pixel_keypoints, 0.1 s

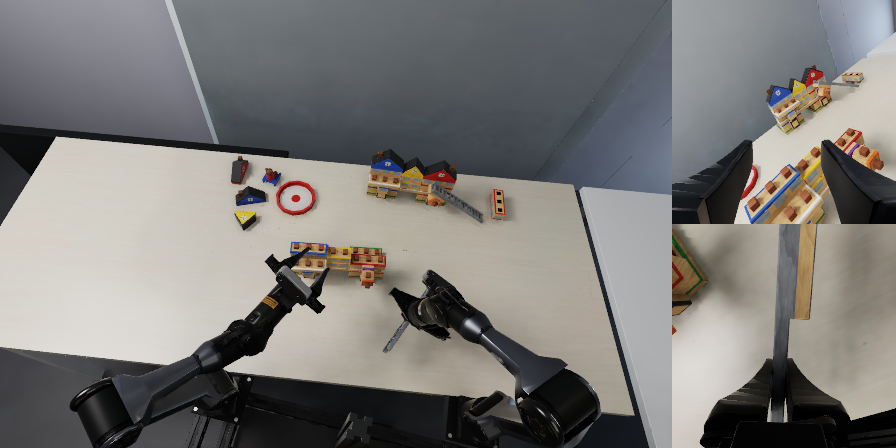R 187 232 986, -11 33 94, 75 65 -14, 9. L -50 88 884, 58 -63 52, 70 71 8, 56. Camera 1056, 3 -51 -86

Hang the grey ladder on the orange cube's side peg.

R591624478566629476572636481 L442618489489583496472546485
